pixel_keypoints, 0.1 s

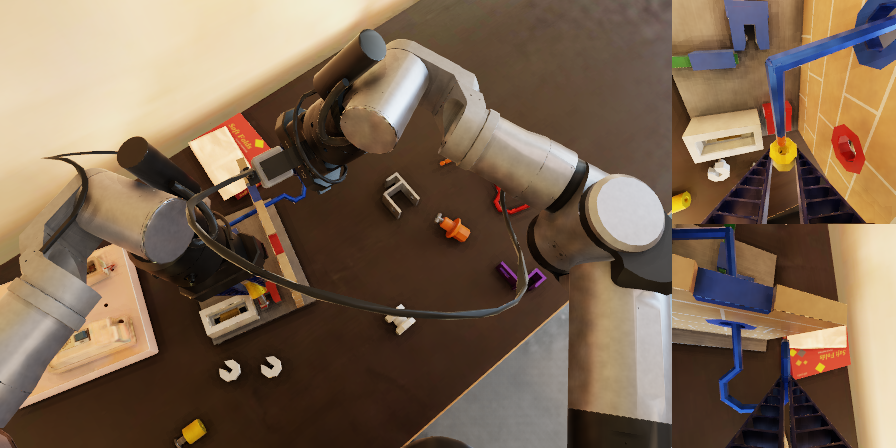R -89 -89 773, -56 23 79, -48 -87 -9, 7. L -122 92 730, 29 33 90, 88 -47 -11, 24. Camera 810, 0 -35 -94

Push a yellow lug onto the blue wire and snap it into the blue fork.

R485374500447424500441408500 L375556504421582507410591503
